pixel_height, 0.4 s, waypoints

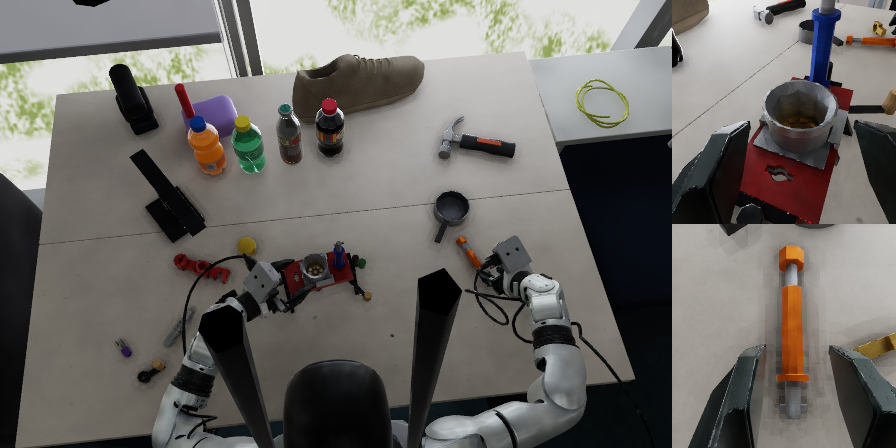R 296 1004 398, -32 73 60, 89 1 46, 35. L -77 938 357, 75 26 61, 63 0 -78, 58. Camera 1047, -1 90 44, 100 1 0

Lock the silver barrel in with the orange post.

R479264017501500500501 L299275110500500500499
